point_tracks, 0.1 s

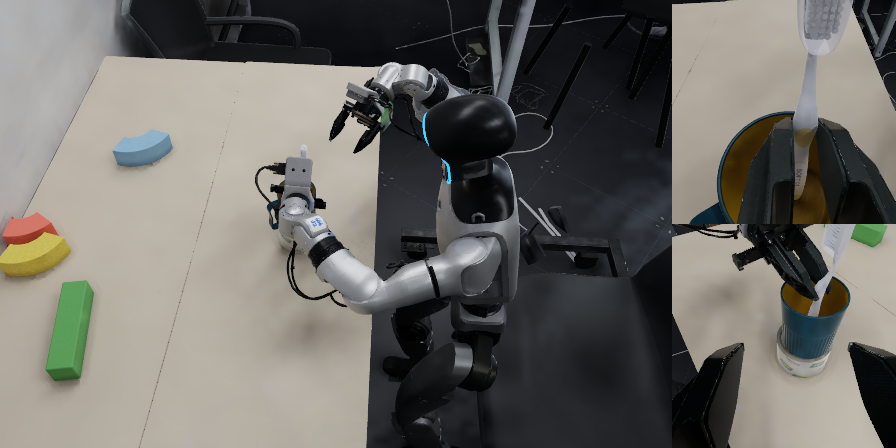R 18 -168 1270, -56 81 -19, -80 -46 39, 58. L -70 -88 1261, 3 -49 87, 100 9 1, 13. Camera 1094, 0 -63 -78
0: (376.8, 97.5, 1.292)
1: (360.2, 150.3, 1.255)
2: (330.0, 134.8, 1.285)
10: (296.5, 208.4, 1.157)
11: (309.7, 181.8, 1.261)
12: (293.6, 180.3, 1.261)

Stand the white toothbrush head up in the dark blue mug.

0: (376.8, 97.4, 1.292)
1: (360.4, 150.3, 1.255)
2: (329.7, 134.6, 1.285)
10: (296.7, 208.4, 1.157)
11: (316.5, 182.4, 1.262)
12: (287.1, 179.8, 1.261)
